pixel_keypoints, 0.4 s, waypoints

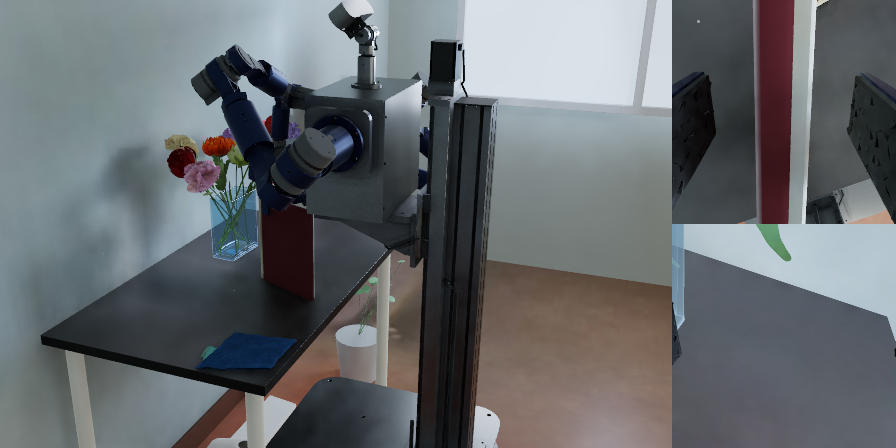R -148 -92 2285, -86 22 46, 26 -59 77, 86. L -160 -45 1934, -10 90 43, 69 -25 68, 53. Base. Camera 844, 0 -94 -34

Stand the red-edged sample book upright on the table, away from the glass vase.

R485441500447470500457441500 L442414502444475495435480509 B500500500
